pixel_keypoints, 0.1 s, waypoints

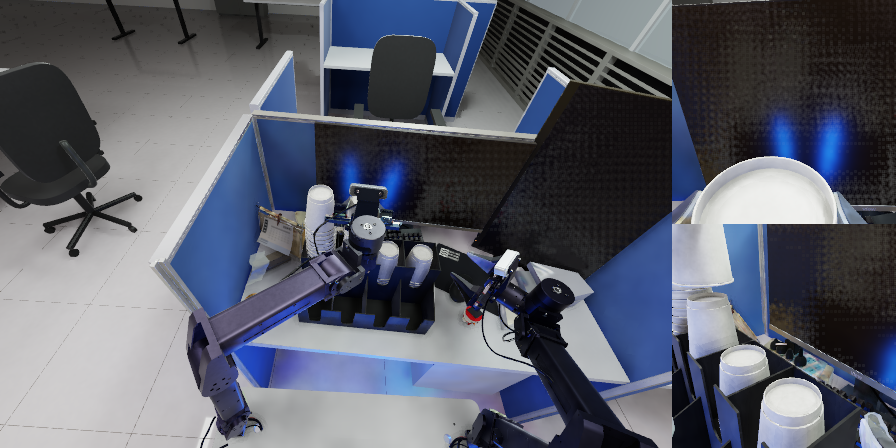R 327 109 702, -71 -53 47, 70 -50 51, 88. L 67 -53 675, 8 -70 71, 99 11 -1, 63. Camera 869, 3 -68 -74

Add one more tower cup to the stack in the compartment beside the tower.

R673608502616582502636546501 L523526522540474516510469518
